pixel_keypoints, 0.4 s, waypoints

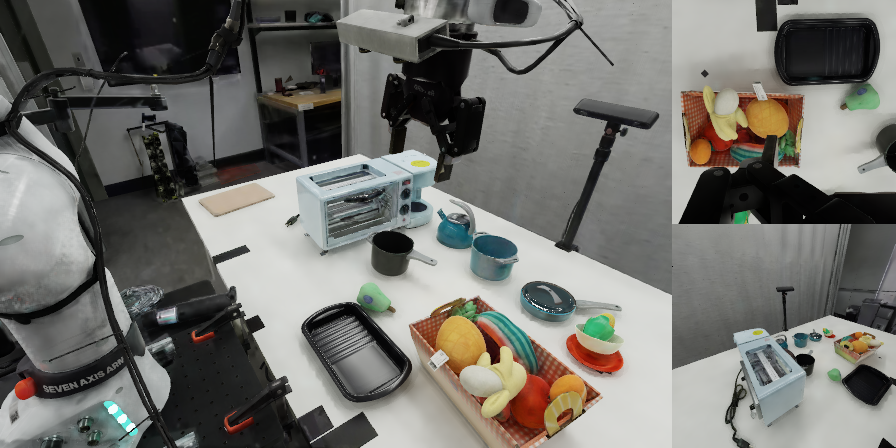R 108 -77 469, -4 82 57, -49 -51 70, 88. Camera 615, -4 -87 -50

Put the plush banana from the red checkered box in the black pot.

R662471462671620494605545479
